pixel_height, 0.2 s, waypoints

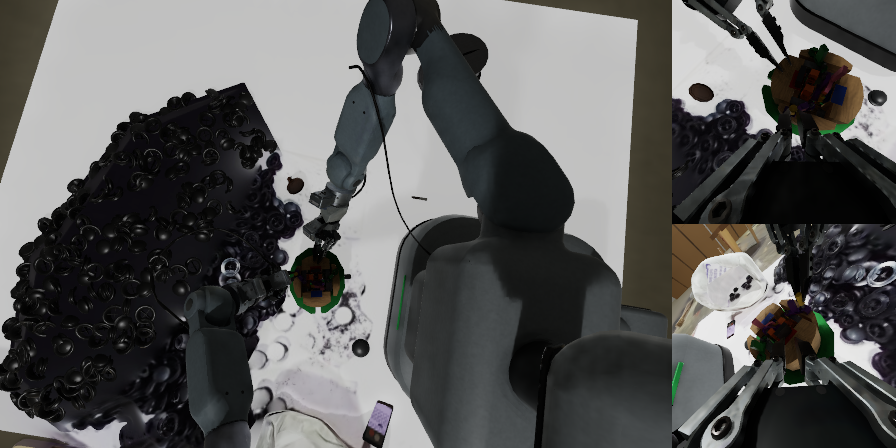R -56 973 6, -28 57 -77, -72 40 56, 15. L -123 968 -37, 52 83 21, 40 -1 -92, 9. Camera 1187, 0 99 12, 100 0 0

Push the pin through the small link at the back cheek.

R317260214500500500499 L295275211500500500491
